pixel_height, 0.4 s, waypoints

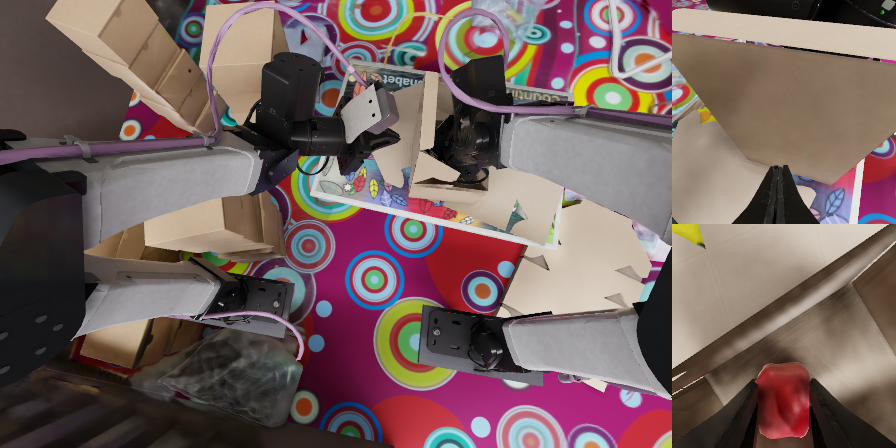R 177 535 251, 2 94 34, 74 22 -64, 29. L 58 427 230, 90 40 15, 17 -1 -98, 0. Camera 756, -7 98 20, 100 8 0

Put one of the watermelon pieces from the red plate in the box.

R444154219500500500514 L391139329500500500500
